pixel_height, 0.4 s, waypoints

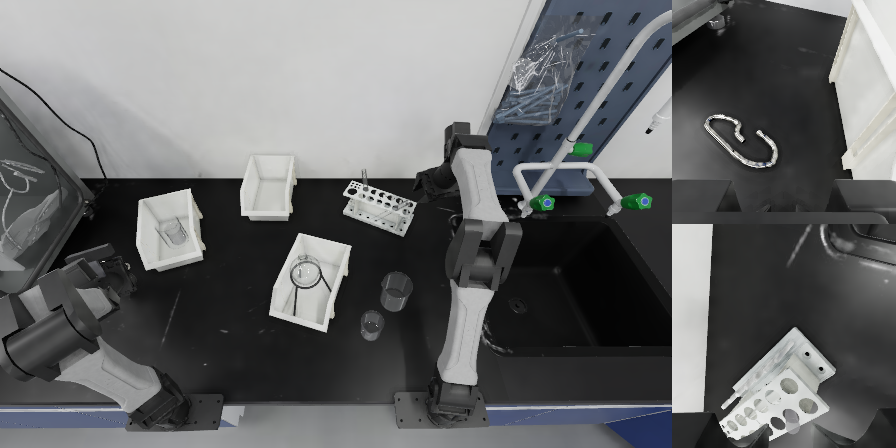R 228 649 621, -5 92 38, 26 38 -89, 36. L -586 794 428, -30 55 78, 93 -4 37, 22. Camera 812, 0 78 62, 100 0 0

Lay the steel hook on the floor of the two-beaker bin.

R418196162500500500499 L123274035504500506501
